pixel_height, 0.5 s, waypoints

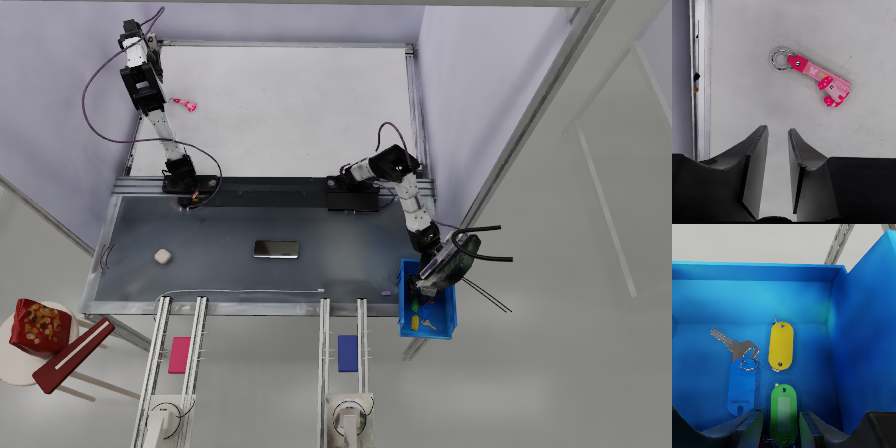R 261 1378 414, -18 61 -77, -98 -11 14, 29. L -693 1250 1262, -7 91 41, 98 0 18, 16. Camera 1406, 0 89 45, 100 0 0

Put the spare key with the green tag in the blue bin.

R427298115458488463499 L158080156500500500501
